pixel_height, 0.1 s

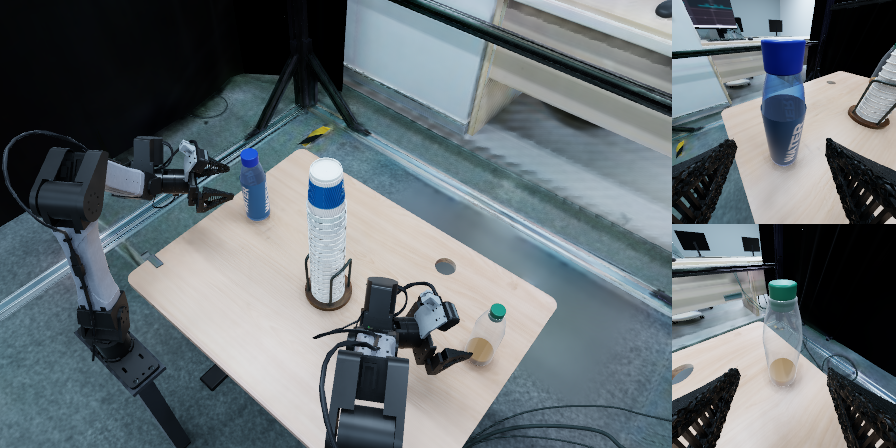R 240 912 492, 95 28 15, 16 -2 -99, 94. L -255 899 882, 94 25 23, 24 0 -97, 94. Camera 1026, 0 77 64, 100 -1 0

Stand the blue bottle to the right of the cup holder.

R458330121502503497500 L226183129500501499500
